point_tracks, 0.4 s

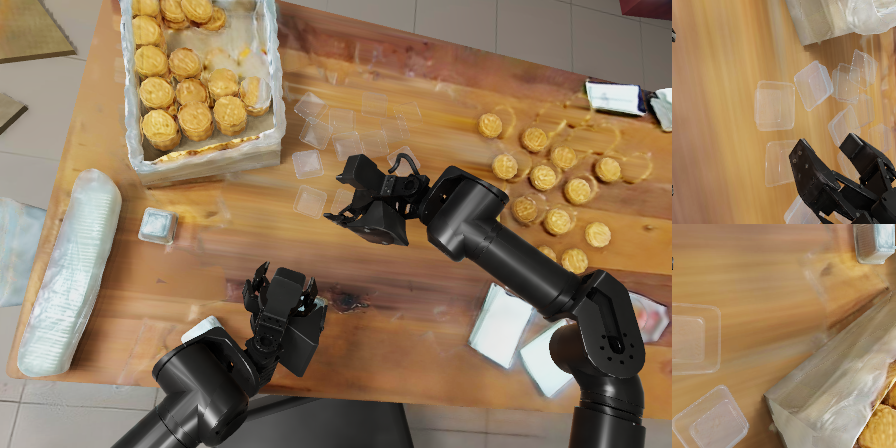R -5 -54 888, -73 -5 68, 30 -92 25, 78. L -90 96 818, 12 -53 84, 93 35 9, 82. Camera 948, 19 -20 -96
0: (380.0, 199.0, 0.807)
1: (326.6, 219.7, 0.876)
2: (340.7, 177.4, 0.901)
10: (273.8, 318.9, 0.717)
11: (313.9, 283.0, 0.822)
12: (263.6, 265.0, 0.813)

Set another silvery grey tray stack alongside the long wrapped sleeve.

0: (380.0, 199.1, 0.807)
1: (326.5, 220.0, 0.876)
2: (340.8, 177.2, 0.901)
10: (301.3, 367.3, 0.735)
11: (331.8, 334.0, 0.851)
12: (283.3, 317.5, 0.840)
